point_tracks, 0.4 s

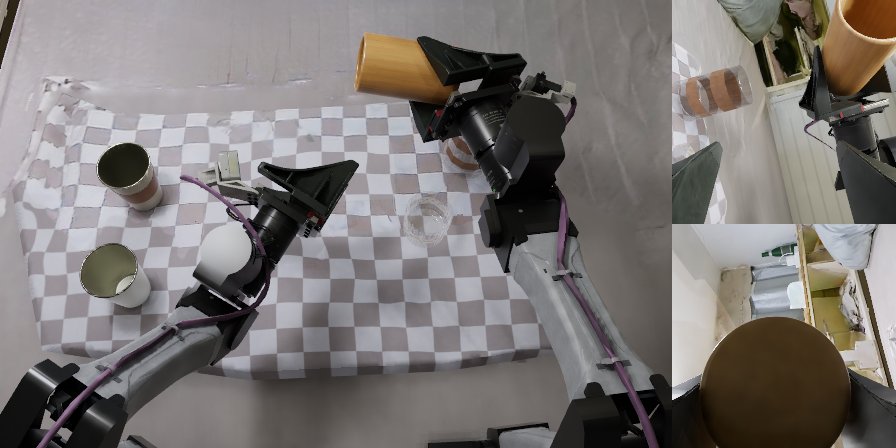R 108 -198 700, -35 -85 39, -14 46 87, 71. L 6 -63 744, 52 -82 23, 12 -19 -97, 87. Camera 855, -2 -40 -92
0: (464.7, 141.8, 0.653)
1: (432.9, 38.2, 0.661)
2: (412.7, 90.1, 0.740)
10: (291.7, 252.3, 0.717)
11: (345.9, 164.8, 0.692)
12: (335.4, 187.0, 0.796)

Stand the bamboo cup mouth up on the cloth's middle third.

0: (439.9, 161.1, 0.693)
1: (401.5, 76.6, 0.719)
2: (387.6, 103.6, 0.759)
10: (314.5, 242.4, 0.699)
11: (360.1, 146.1, 0.674)
12: (337.4, 166.7, 0.777)
